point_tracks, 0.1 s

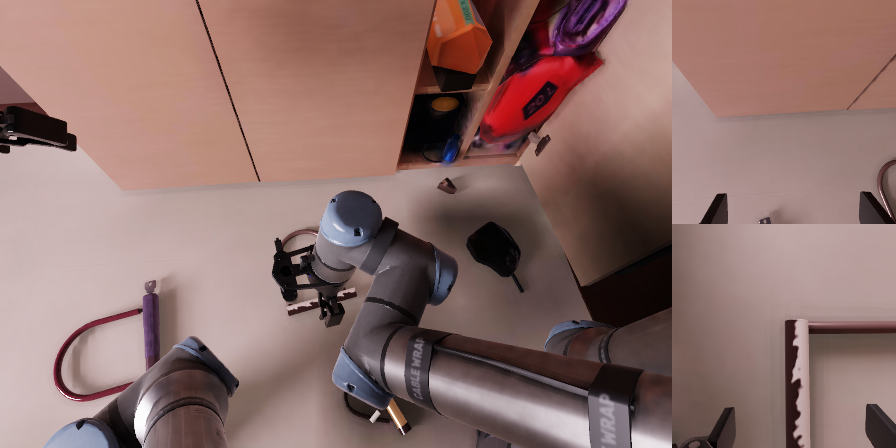R -37 149 711, -19 51 84, -28 -84 46, 87. L -385 -104 454, 4 0 100, 100 -1 -4, 88. Camera 754, -1 -48 -88
0: (328.1, 273.6, 0.610)
1: (325.2, 322.2, 0.686)
2: (311.6, 273.0, 0.735)
10: (-68.6, 115.8, 0.334)
11: (81.7, 143.8, 0.452)
12: (2.1, 145.7, 0.456)

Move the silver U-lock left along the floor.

0: (327.3, 274.2, 0.614)
1: (323.2, 318.0, 0.694)
2: (312.1, 277.5, 0.734)
10: (-68.6, 115.8, 0.334)
11: (81.7, 143.8, 0.452)
12: (2.0, 145.7, 0.456)
